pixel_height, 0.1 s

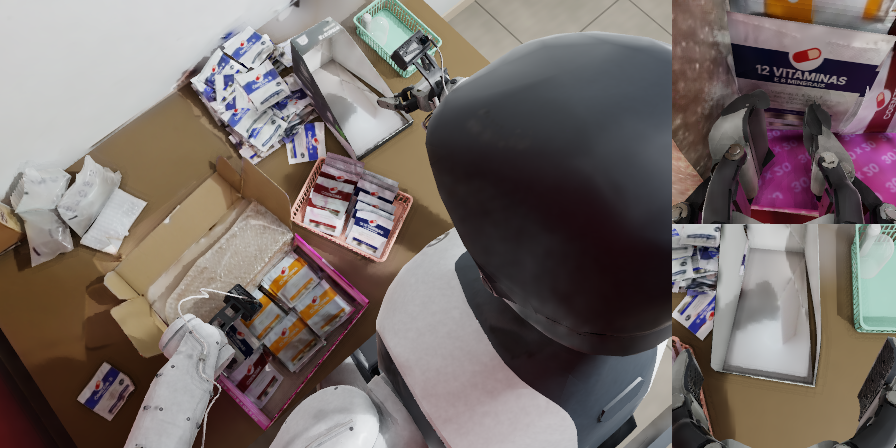R 128 931 551, -59 58 57, 71 3 70, 120. L -235 1082 32, -6 100 5, 77 7 -63, 24. Camera 1125, 0 96 26, 100 0 0

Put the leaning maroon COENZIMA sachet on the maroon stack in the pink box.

L221348047500500500500
